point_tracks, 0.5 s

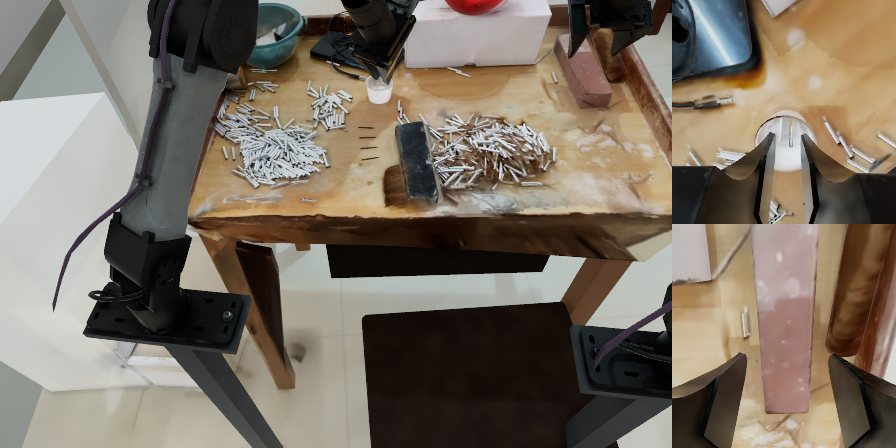R 447 -308 822, 9 18 98, 100 0 -9, 67. L 85 -272 853, 37 16 91, 77 49 -40, 21. Camera 559, -8 -61 -79
0: (628.6, 3.0, 0.705)
1: (566.8, 48.1, 0.826)
2: (619.2, 46.2, 0.819)
10: (361.6, 38.5, 0.743)
11: (392.4, 77.2, 0.845)
12: (374.1, 69.0, 0.861)

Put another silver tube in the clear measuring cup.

0: (628.5, 3.0, 0.705)
1: (566.6, 48.1, 0.826)
2: (619.4, 46.3, 0.819)
10: (353.8, 19.0, 0.703)
11: (386.6, 67.6, 0.802)
12: (368.7, 56.8, 0.821)
